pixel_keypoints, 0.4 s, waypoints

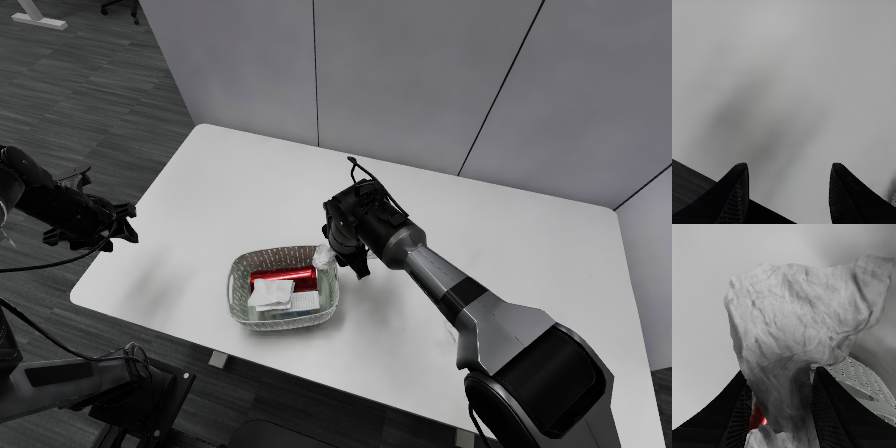R 12 47 635, -8 31 95, 43 87 -25, 30. L -399 30 614, 11 43 90, 94 -35 5, 41. Camera 703, 0 -54 -84

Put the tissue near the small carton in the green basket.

R444520482441525483446556489 L231479500300516500271531500
